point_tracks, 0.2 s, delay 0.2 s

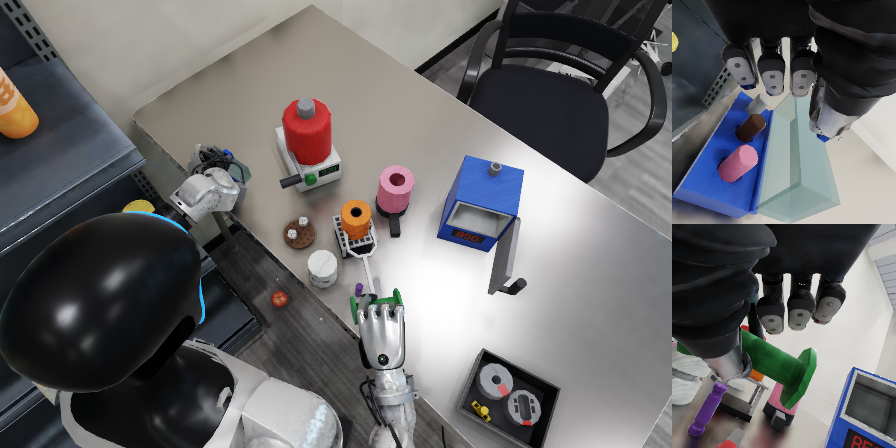R 64 136 714, -14 -34 93, 13 93 35, 20, tips 13 -87 135, 13 -121 134, 15 -88 86, 26 -92 78, 38 -100 70. L -223 -138 880, 52 -39 76, -84 -39 38, 0, tips 10 96 125, 8 111 123, 11 95 81, 26 99 78, 41 102 69. Camera 781, 0 -45 -89
0: (394.1, 350.1, 0.603)
1: (373.4, 295.7, 0.707)
2: (375.8, 316.3, 0.721)
3: (0.013, -0.087, 0.135)
4: (0.013, -0.121, 0.134)
5: (0.015, -0.088, 0.086)
6: (0.026, -0.092, 0.078)
7: (0.038, -0.100, 0.070)
10: (180.4, 173.8, 0.788)
11: (223.4, 154.7, 0.883)
12: (230.7, 157.9, 0.876)
13: (0.010, 0.096, 0.125)
14: (0.008, 0.111, 0.123)
15: (0.011, 0.095, 0.081)
16: (0.026, 0.099, 0.078)
17: (0.041, 0.102, 0.069)

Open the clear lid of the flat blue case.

0: (394.0, 350.0, 0.603)
1: (373.9, 300.9, 0.711)
2: (375.1, 311.2, 0.718)
3: (0.013, -0.087, 0.136)
10: (186.6, 170.1, 0.796)
11: (228.6, 151.5, 0.891)
12: (235.9, 154.7, 0.884)
